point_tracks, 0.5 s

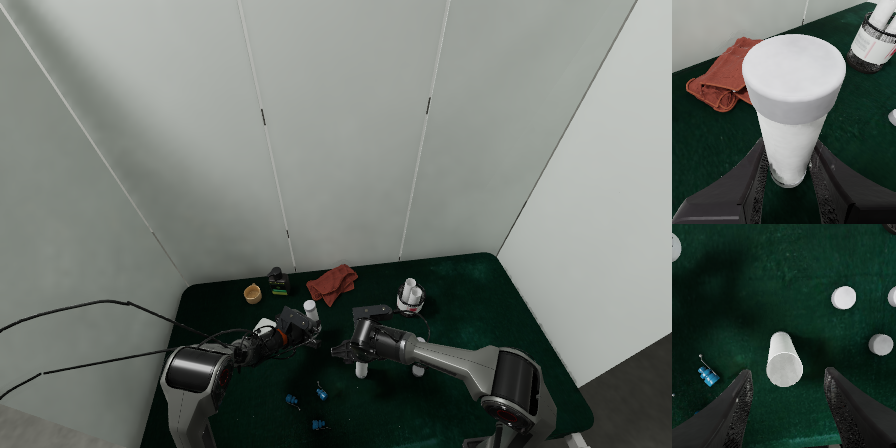R 74 343 813, 4 51 86, 99 -10 1, 56. L -71 297 936, 57 -11 82, 80 31 -52, 31. Camera 975, -3 -70 -71
0: (365.4, 344.9, 0.711)
1: (349.5, 354.4, 0.813)
2: (377.9, 351.4, 0.814)
10: (285.0, 337.2, 0.838)
11: (319.1, 325.2, 0.923)
12: (306.4, 317.2, 0.949)

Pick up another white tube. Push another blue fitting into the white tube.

0: (365.1, 345.1, 0.710)
1: (349.1, 354.5, 0.813)
2: (377.6, 351.4, 0.814)
10: (292.1, 321.6, 0.903)
11: (318.6, 307.6, 0.998)
12: (313.9, 304.4, 1.007)
